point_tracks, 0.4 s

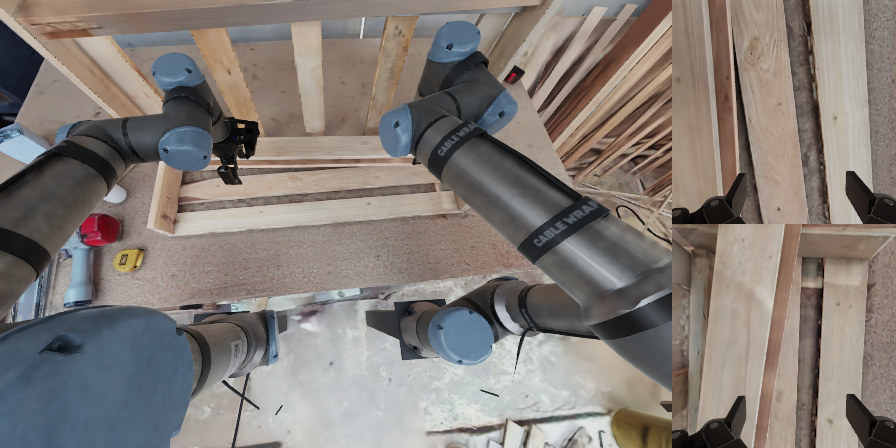R 223 -216 688, 7 30 95, 15 94 -30, 88. L -282 -159 694, -2 34 94, 0 94 -34, 87. Camera 761, 3 -34 -94
0: (423.4, 121.7, 0.574)
1: (407.3, 135.8, 0.704)
2: (416.3, 166.6, 0.672)
10: (223.9, 144.1, 0.581)
11: (238.6, 186.6, 0.676)
12: (243.7, 155.6, 0.712)

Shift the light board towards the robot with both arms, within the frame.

0: (413.1, 115.3, 0.638)
1: (401.5, 130.9, 0.769)
2: (404.3, 158.4, 0.733)
10: (266.5, 119.4, 0.637)
11: (276.5, 162.0, 0.731)
12: (279.8, 134.2, 0.768)
